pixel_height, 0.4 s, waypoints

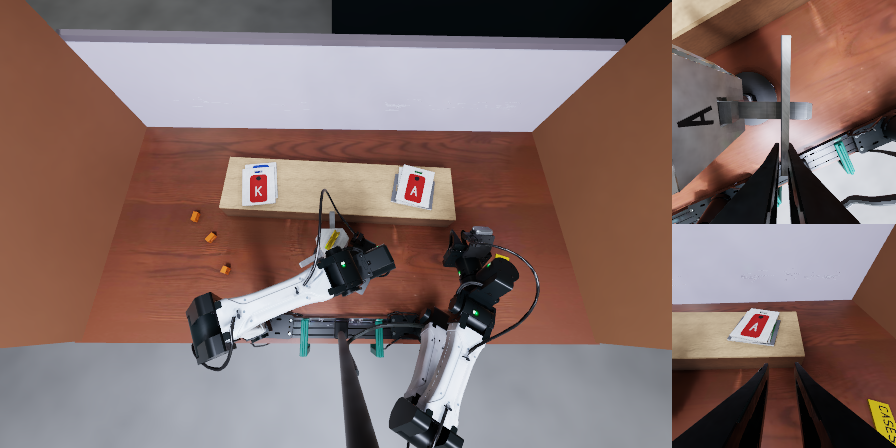R 349 690 219, 6 37 93, 100 -1 -6, 27. L 54 722 121, 12 97 21, 88 0 -48, 7. Camera 896, 1 94 34, 100 -1 0

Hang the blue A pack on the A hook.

R458234206500499500501 L348269174501500501493
